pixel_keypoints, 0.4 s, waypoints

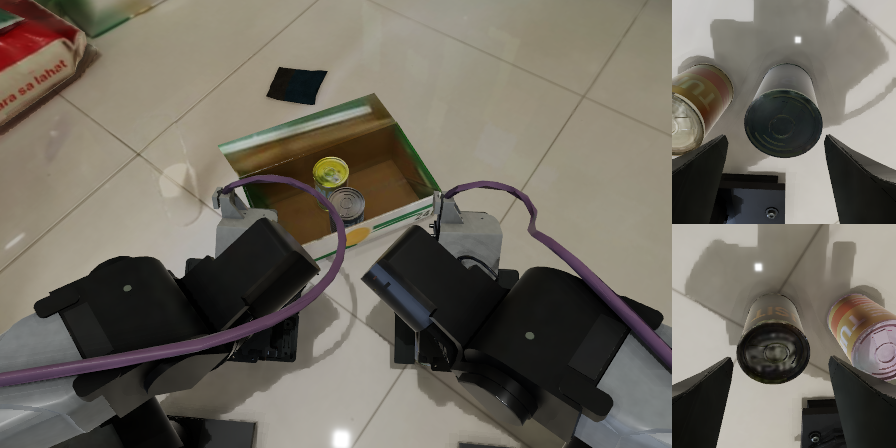R 127 133 470, 11 5 99, 99 3 -11, 72. L -102 129 487, 2 6 100, 100 7 -2, 72. Camera 577, -4 -44 -90

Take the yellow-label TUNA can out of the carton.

R594589442533570451613564467 L337582403416557433339572423
